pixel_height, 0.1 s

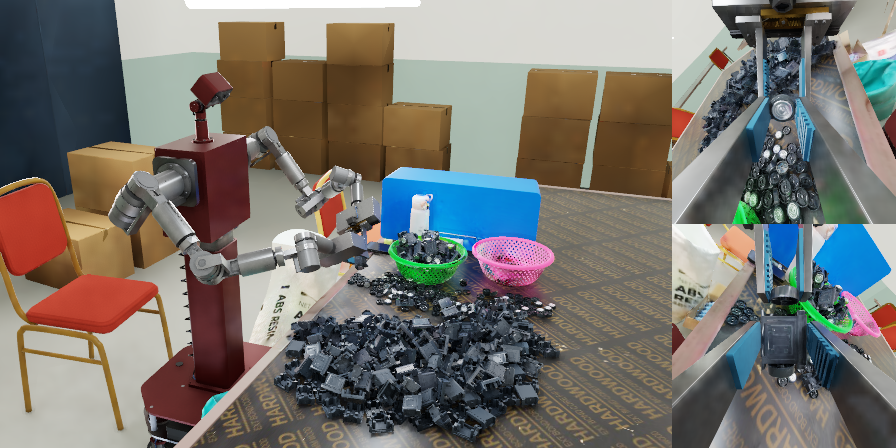R 69 723 1681, 51 49 71, 83 -49 -26, 40. L 74 706 1726, 1 46 -89, -82 52 26, 23. Camera 863, 0 34 94, 100 0 0

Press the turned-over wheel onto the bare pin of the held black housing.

R358257140500500500460 L359248153499502501477
